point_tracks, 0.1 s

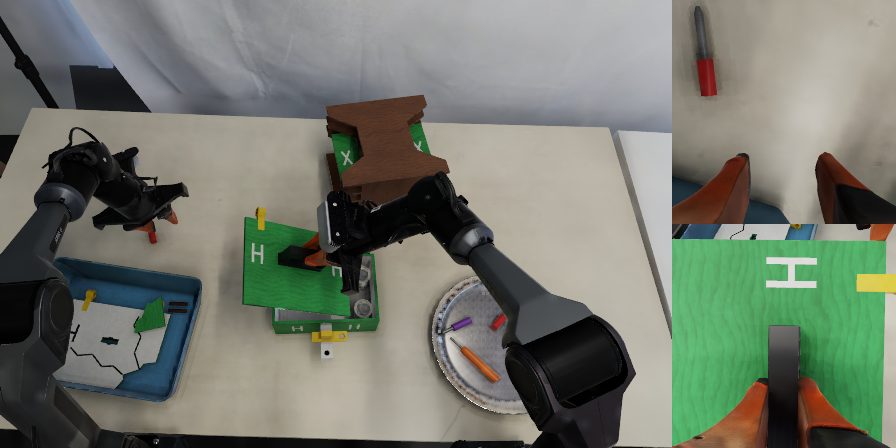R -41 49 737, -78 34 52, -7 -88 47, 14. L -324 -6 858, 14 36 92, 93 -36 0, 33. Camera 878, 2 -46 -89
0: (372.7, 229.8, 0.675)
1: (310.7, 264.8, 0.729)
2: (309.7, 245.4, 0.745)
10: (124.1, 193.4, 0.747)
11: (174.2, 215.4, 0.858)
12: (147.5, 225.8, 0.858)

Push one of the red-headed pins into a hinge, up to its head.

0: (367.7, 232.6, 0.662)
1: (312.1, 266.9, 0.730)
2: (311.3, 255.3, 0.739)
10: (120.6, 191.7, 0.773)
11: (164.1, 217.5, 0.885)
12: (136.1, 226.9, 0.879)
